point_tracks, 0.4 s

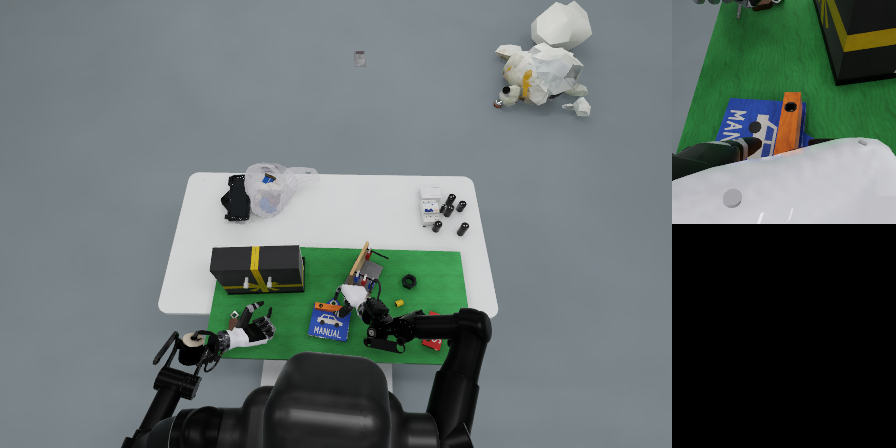R -3 266 1195, -79 34 51, 3 -81 59, 39, tips -56 109 187, -62 171 204, -63 120 151, -83 124 141, -103 129 132. L -220 259 1151, 36 -82 45, 43 58 70, 38, tips 36 110 188, 38 183 198, 43 126 147, 64 131 139, 85 135 132. Camera 1286, 1 -47 -88
0: (365.7, 296.9, 1.134)
1: (334.8, 314.3, 1.178)
2: (335.3, 297.3, 1.212)
3: (-0.056, 0.109, 0.187)
4: (-0.062, 0.171, 0.204)
5: (-0.063, 0.120, 0.151)
6: (-0.083, 0.124, 0.141)
7: (-0.103, 0.129, 0.132)
10: (247.8, 343.4, 1.097)
11: (270.9, 310.4, 1.171)
12: (260.5, 302.6, 1.130)
13: (0.036, 0.110, 0.188)
14: (0.038, 0.183, 0.198)
15: (0.043, 0.126, 0.147)
16: (0.064, 0.131, 0.139)
17: (0.085, 0.135, 0.132)

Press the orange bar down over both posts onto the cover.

0: (365.7, 296.9, 1.134)
1: (334.8, 314.4, 1.178)
2: (335.3, 297.5, 1.212)
3: (-0.056, 0.110, 0.187)
10: (242.3, 345.7, 1.084)
11: (259.8, 313.4, 1.180)
12: (242.7, 305.7, 1.151)
13: (0.036, 0.111, 0.188)
15: (0.043, 0.126, 0.146)
